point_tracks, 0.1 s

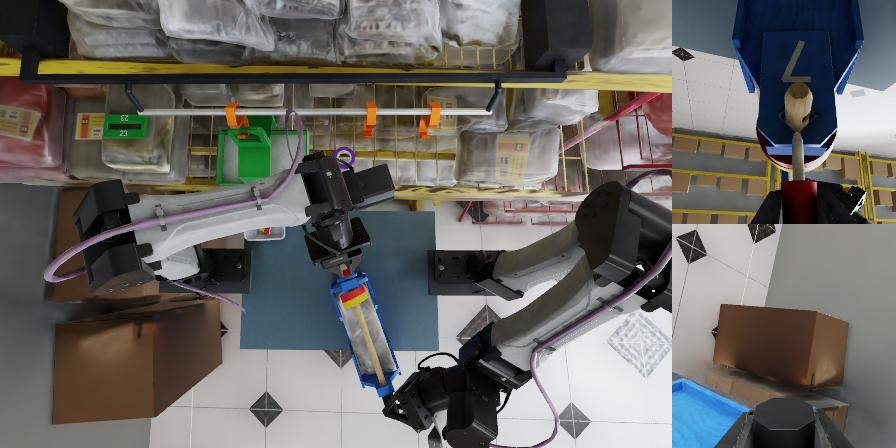R 107 347 634, -63 55 55, -60 11 -79, 22. L 17 85 618, 19 70 68, 94 -33 7, 13. Camera 775, -2 -13 -99
0: (443.4, 389.8, 0.567)
1: (397.5, 401.2, 0.650)
2: (387.1, 413.2, 0.617)
10: (332.2, 224.3, 0.536)
11: (353.8, 267.0, 0.619)
12: (336.8, 273.0, 0.616)

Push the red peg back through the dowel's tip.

0: (441.2, 392.4, 0.561)
1: (398.0, 402.1, 0.649)
2: (386.9, 413.6, 0.619)
10: (330.5, 224.8, 0.530)
11: (349.9, 268.8, 0.613)
12: (339.6, 272.4, 0.611)
